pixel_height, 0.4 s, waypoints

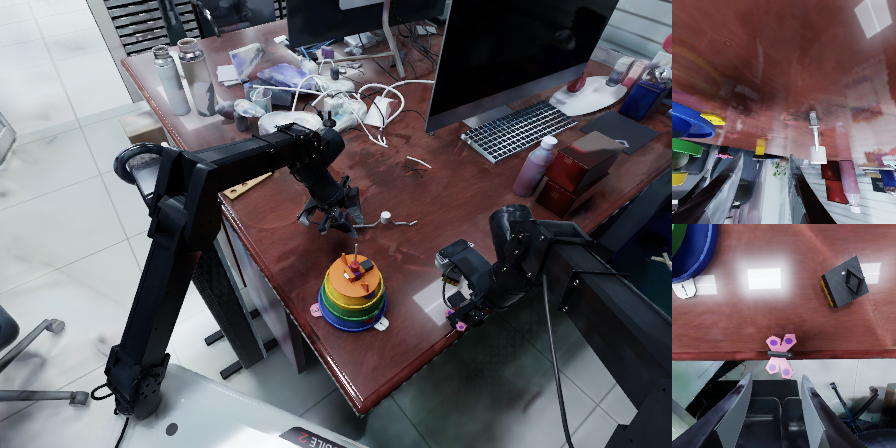R 241 580 301, -12 98 15, 85 2 53, 45. L 46 598 514, 56 80 -21, 32 2 95, 43. Camera 654, 0 75 66, 100 0 0

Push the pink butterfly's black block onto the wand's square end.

R469311070501505496501 L356226057500500500501
